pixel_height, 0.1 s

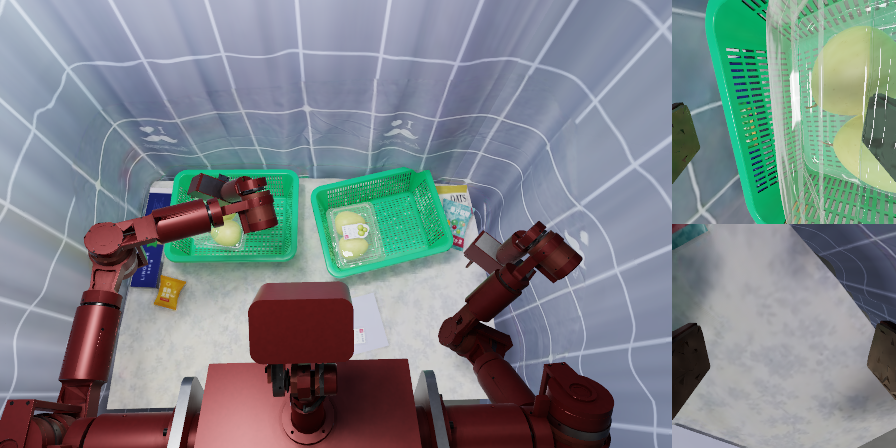R 383 1065 273, 1 100 -1, 74 -1 -67, 74. L -303 1032 455, -53 81 24, 81 57 -12, 74. Camera 1187, 2 94 35, 100 -2 0

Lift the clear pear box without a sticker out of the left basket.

R484274122500500500500 L204198162500500497500
